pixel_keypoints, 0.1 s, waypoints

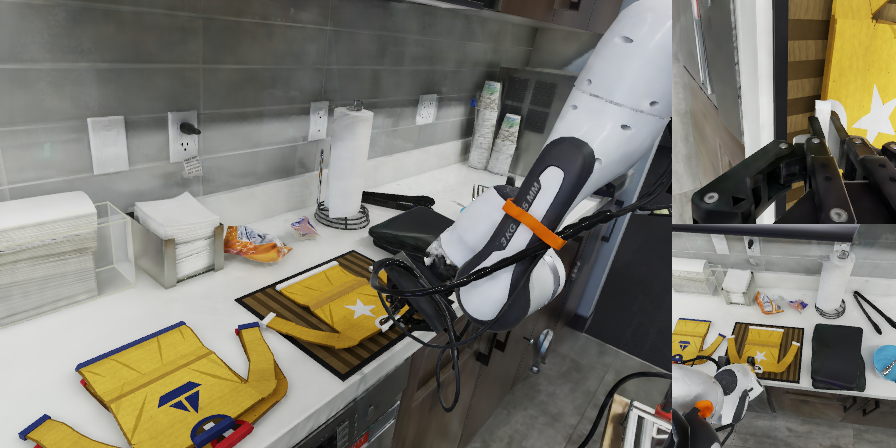R 107 184 863, -44 65 61, -59 -73 35, 11. Camera 538, 11 -91 -41

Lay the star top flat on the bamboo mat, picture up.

R595595502562653507556641502
